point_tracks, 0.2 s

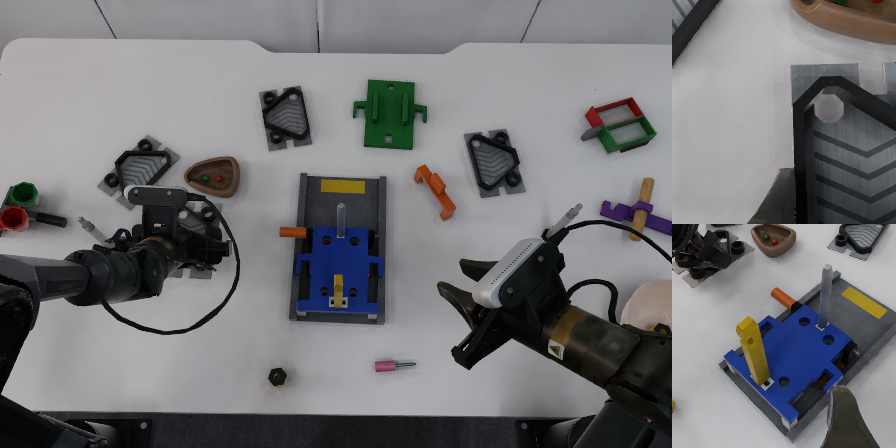R 143 65 629, -59 -30 75, 72 -61 32, 33. L -231 18 855, 5 -20 98, 100 4 -4, 79. Camera 858, 0 -38 -92
0: (551.3, 325.7, 0.538)
1: (444.4, 295.1, 0.620)
2: (474.1, 265.7, 0.637)
10: (161.5, 254.8, 0.737)
11: (220.3, 236.5, 0.853)
12: (157.9, 234.2, 0.857)

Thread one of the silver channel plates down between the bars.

0: (549.9, 324.9, 0.540)
1: (443.9, 295.2, 0.623)
2: (473.4, 266.0, 0.640)
10: (170.6, 261.7, 0.753)
11: (214.5, 241.9, 0.869)
12: (178.6, 239.3, 0.871)
